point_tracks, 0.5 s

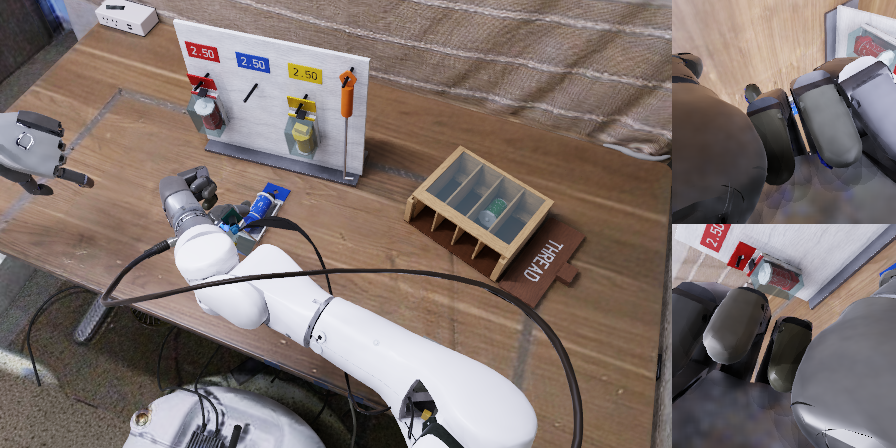R -184 -55 894, 42 -35 84, 86 44 -25, 70, tips -21 -126 239, -21 -205 239, 4 -138 136, 28 -137 128, 37 -151 114. L -462 -67 900, -9 24 97, 96 -22 14, 42, tips -58 143 222, -55 192 223, -24 140 125, -1 144 121, 16 150 113. Camera 901, 0 -55 -84
0: (179.4, 215.3, 0.793)
1: (205.4, 180.3, 0.905)
2: (248.8, 202.9, 0.883)
3: (-0.021, -0.126, 0.239)
4: (-0.021, -0.205, 0.239)
5: (0.004, -0.138, 0.136)
6: (0.028, -0.137, 0.128)
7: (0.037, -0.151, 0.114)
10: (31.2, 159.8, 0.784)
11: (82.9, 181.0, 0.904)
12: (45.2, 188.7, 0.895)
13: (-0.058, 0.143, 0.222)
14: (-0.055, 0.192, 0.223)
15: (-0.024, 0.140, 0.125)
16: (-0.001, 0.144, 0.121)
17: (0.016, 0.150, 0.113)

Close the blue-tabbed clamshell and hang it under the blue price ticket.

0: (172.3, 257.8, 0.823)
1: (199.5, 212.5, 0.928)
2: (242.5, 237.2, 0.905)
4: (-0.021, -0.204, 0.239)
10: (31.2, 160.0, 0.784)
11: (83.7, 180.9, 0.905)
12: (44.4, 188.9, 0.895)
14: (-0.055, 0.191, 0.223)
